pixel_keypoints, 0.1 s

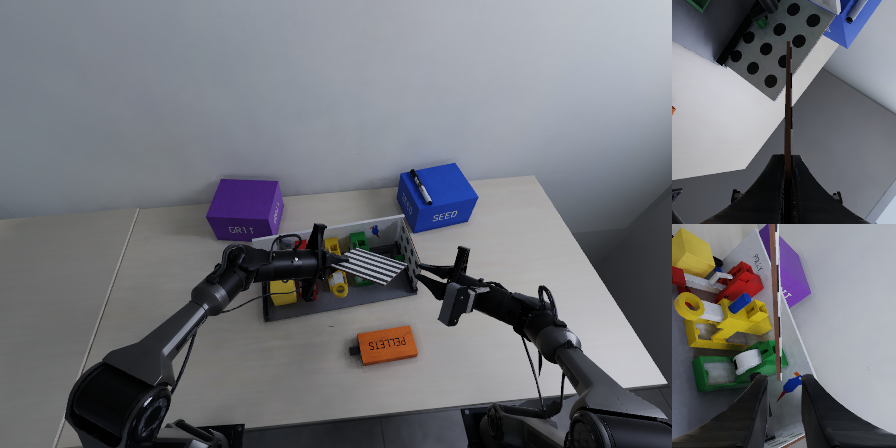R 190 106 738, -74 -29 61, 19 -96 -22, 19. L 9 79 729, 82 1 57, 18 -96 -23, 4. Camera 874, -3 -62 -79

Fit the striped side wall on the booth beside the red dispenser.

R642610496585590500590561498 L454559500505549501503560499
